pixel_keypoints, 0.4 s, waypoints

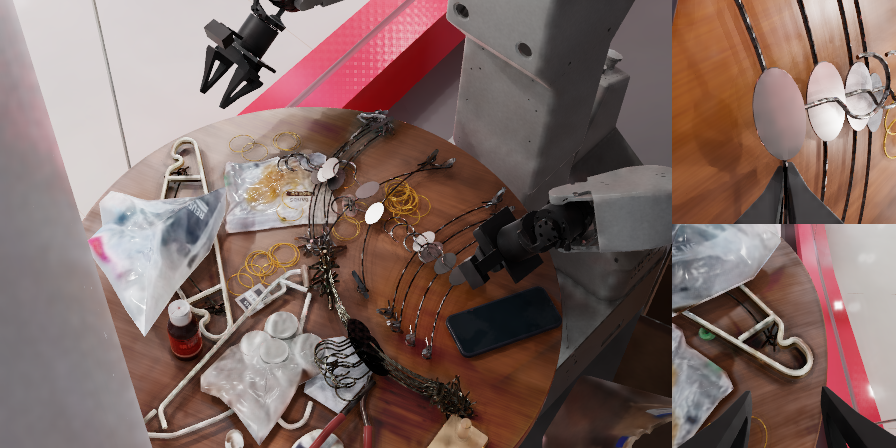R -199 -214 1839, -58 81 11, -72 -57 41, 43. L 222 56 1739, -47 30 83, -54 -84 -1, 2. Camera 1459, 0 -59 -81

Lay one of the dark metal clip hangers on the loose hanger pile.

R422218500395323500367291501 L687489481637518482644533482
